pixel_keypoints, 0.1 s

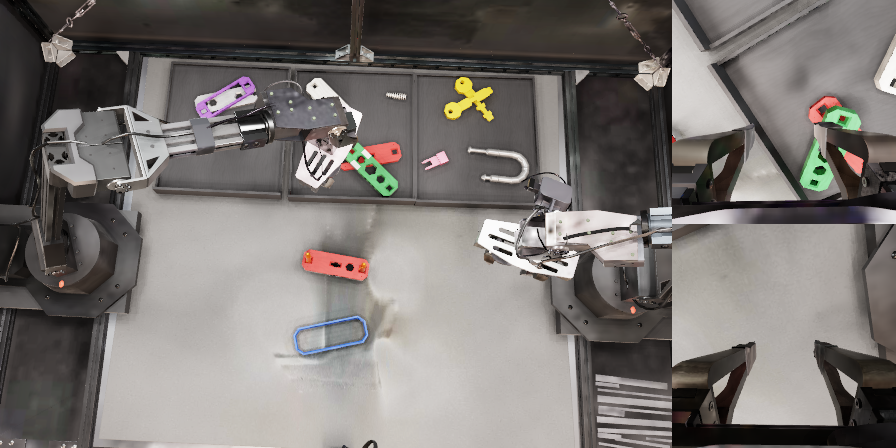R 284 66 971, -1 24 97, 93 35 -8, 49. L -7 -97 1038, -1 24 97, 50 -84 21, 49. Camera 1061, 0 -23 -97

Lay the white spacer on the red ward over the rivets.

R694538500649547500691571500 L496351511508366510485415510
